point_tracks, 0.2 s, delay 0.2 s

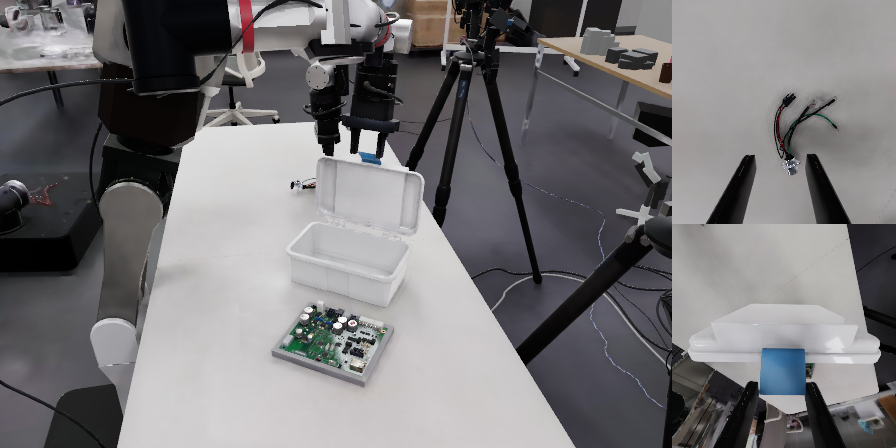R 67 -159 1172, -10 94 32, 91 21 -36, 47. L -26 -211 1590, 4 85 52, 16 51 -85, 49. Camera 749, 0 -86 -51
0: (373.5, 94.6, 1.134)
1: (352.8, 148.3, 1.184)
2: (381.4, 153.4, 1.160)
10: (325.2, 113.7, 1.528)
11: (328.9, 157.4, 1.561)
12: (325.4, 148.2, 1.620)

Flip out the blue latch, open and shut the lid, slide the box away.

0: (374.9, 94.4, 1.145)
1: (355.2, 148.3, 1.185)
2: (379.3, 152.6, 1.165)
10: (325.1, 113.7, 1.528)
11: (328.8, 157.4, 1.561)
12: (325.3, 148.1, 1.620)
